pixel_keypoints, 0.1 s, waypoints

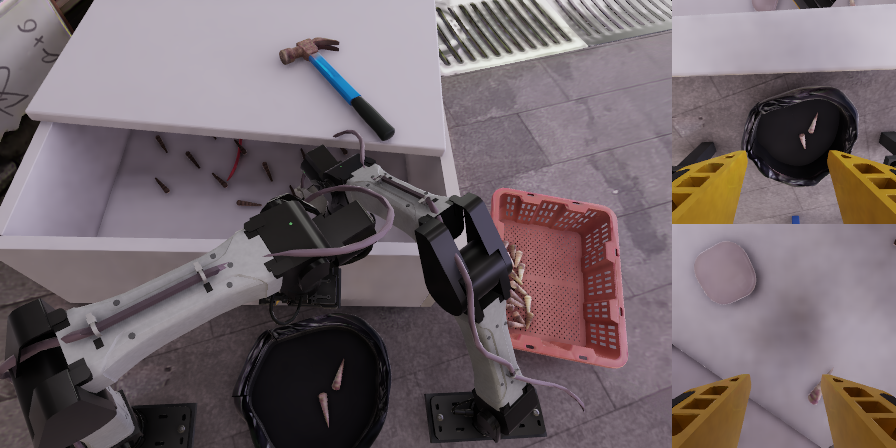R -4 23 881, -12 42 90, 71 -60 37, 54. L -55 109 644, -6 36 93, 100 5 5, 63. Camera 926, 7 -43 -90

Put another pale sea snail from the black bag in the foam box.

R491481508473538501497501509 L461635501490646502443645507
